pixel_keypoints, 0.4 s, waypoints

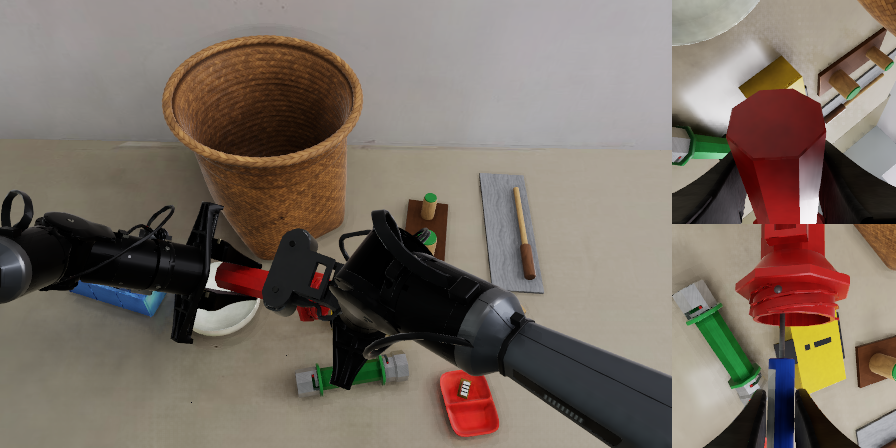R 25 98 624, -4 28 96, 32 -91 28, 14. L -111 70 707, 73 20 65, 21 -98 7, 34. Camera 723, 0 -63 -78

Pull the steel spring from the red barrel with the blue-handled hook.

R564624471544659479549632473 L321560501411570500408593504
